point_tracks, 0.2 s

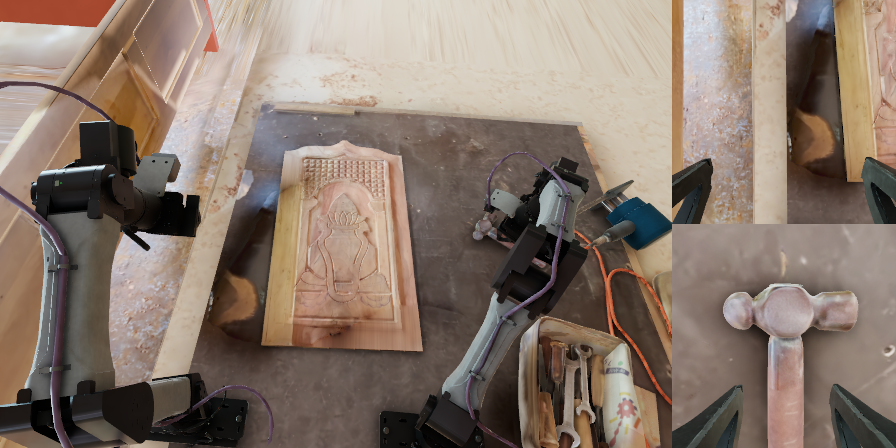R 433 14 984, -10 34 93, 60 -73 33, 53. L -292 -11 681, 1 10 99, 100 7 -2, 90. Camera 874, 3 -55 -83
0: (533.8, 211.8, 0.872)
1: (499.8, 240.1, 0.972)
2: (512.9, 219.0, 0.997)
10: (133.9, 207.9, 0.561)
11: (200.9, 219.7, 0.680)
12: (139.1, 215.4, 0.682)

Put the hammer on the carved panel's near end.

0: (530.9, 214.9, 0.883)
1: (497.5, 242.6, 0.983)
2: (510.8, 221.5, 1.007)
10: (133.9, 207.9, 0.561)
11: (200.9, 219.7, 0.680)
12: (139.2, 215.4, 0.681)
